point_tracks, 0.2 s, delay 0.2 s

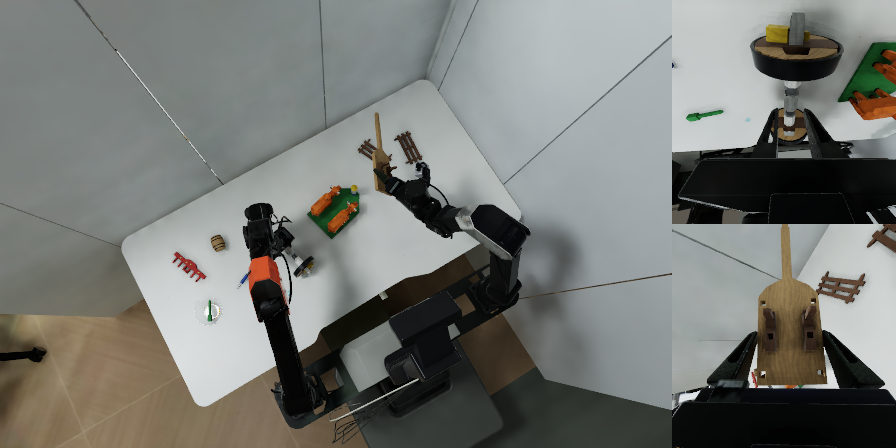R 143 -142 1352, -54 -59 60, 63 20 75, 80. L -155 79 1402, 23 22 95, 69 -72 0, 31. Camera 1462, 0 -22 -98
0: (410.8, 198.4, 1.280)
1: (375.3, 170.7, 1.315)
2: (393.8, 180.3, 1.390)
10: (270.6, 242.8, 1.288)
11: (291.0, 244.0, 1.402)
12: (279.4, 256.1, 1.402)

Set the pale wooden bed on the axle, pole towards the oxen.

0: (396.6, 210.4, 1.279)
1: (364.5, 183.7, 1.321)
2: (372.8, 191.3, 1.370)
10: (267.2, 241.4, 1.275)
11: (294.6, 235.4, 1.380)
12: (281.0, 253.2, 1.391)
